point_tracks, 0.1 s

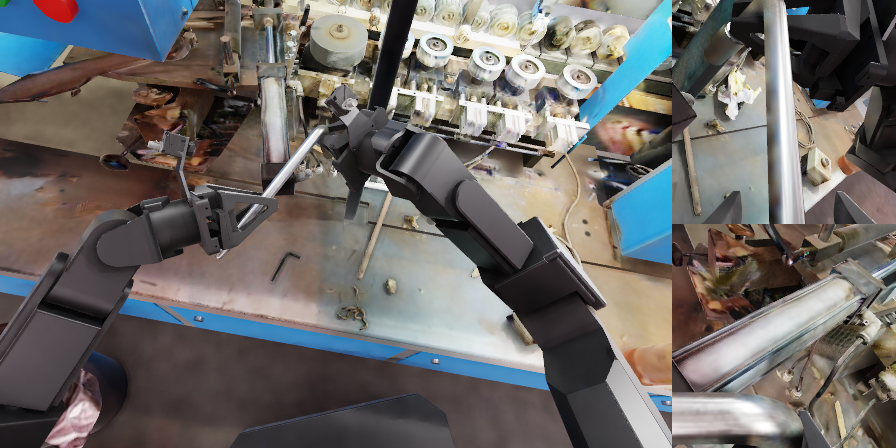R -16 -130 540, -69 -36 62, 58 -79 18, 14. L -97 -28 477, 84 -26 47, 53 21 -82, 41. Camera 766, 9 -44 -89
0: (387.5, 156.9, 0.465)
1: (318.3, 145.6, 0.537)
2: (331.7, 128.5, 0.543)
10: (166.6, 227.2, 0.421)
11: (271.5, 207.0, 0.452)
12: (254.7, 199.3, 0.503)

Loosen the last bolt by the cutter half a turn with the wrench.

0: (387.4, 157.0, 0.465)
1: (321.0, 142.2, 0.538)
2: (328.9, 132.2, 0.542)
10: (169.5, 226.4, 0.422)
11: (274.1, 206.1, 0.452)
12: (257.1, 198.7, 0.504)
